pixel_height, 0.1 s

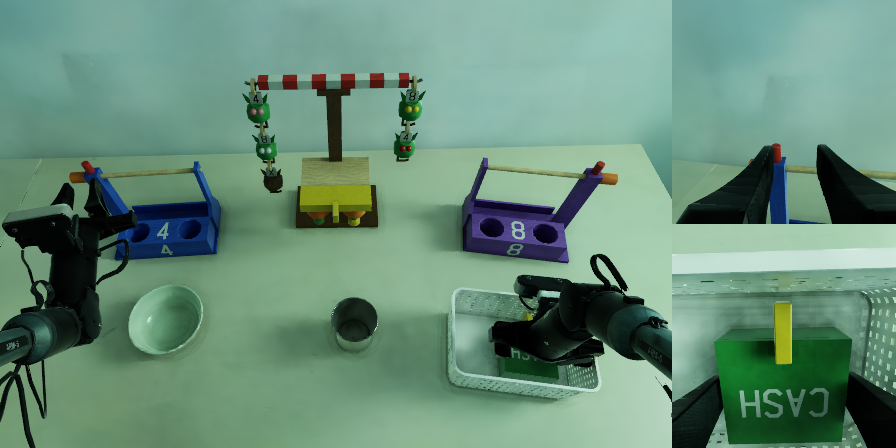R 308 733 236, 0 100 7, 99 1 -15, 91. L -407 534 430, -21 -6 98, 98 1 21, 35. Camera 766, -1 83 56, 100 2 0

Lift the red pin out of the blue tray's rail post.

R529352033500500500499 L085192213497499498499
